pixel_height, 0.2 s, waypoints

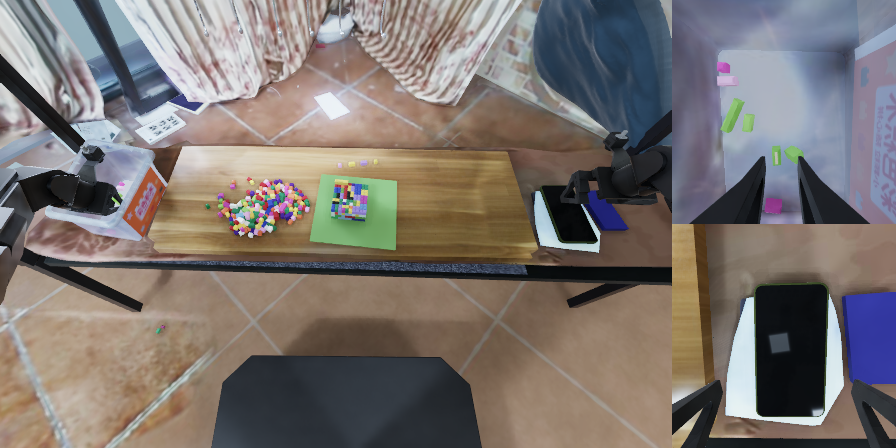R 558 545 377, -1 97 26, 100 1 -2, 100. L -519 588 389, 4 93 35, 99 1 -14, 25. Base. Camera 612, 0 87 50, 100 0 0

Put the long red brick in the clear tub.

R588198067499499500501 L116205023500500500501 B500500500
